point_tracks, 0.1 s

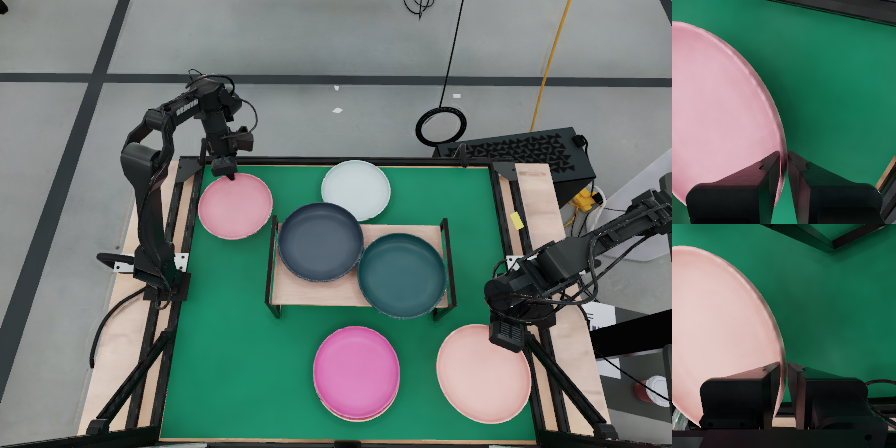R 347 232 871, -16 74 65, 35 -57 74, 5. L -290 -133 1089, 11 76 65, -22 -62 76, 5. Camera 1013, 0 -41 -91
0: (517.6, 295.1, 0.793)
1: (492.1, 333.2, 0.862)
2: (492.7, 324.5, 0.880)
10: (218.2, 137.1, 1.012)
11: (231.2, 173.6, 1.099)
12: (231.3, 178.4, 1.080)

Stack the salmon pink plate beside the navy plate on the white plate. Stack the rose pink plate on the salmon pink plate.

0: (537.6, 283.8, 0.744)
1: (504.7, 322.4, 0.816)
2: (506.2, 315.7, 0.831)
10: (218.1, 137.1, 1.012)
11: (231.2, 174.1, 1.097)
12: (231.3, 177.9, 1.082)
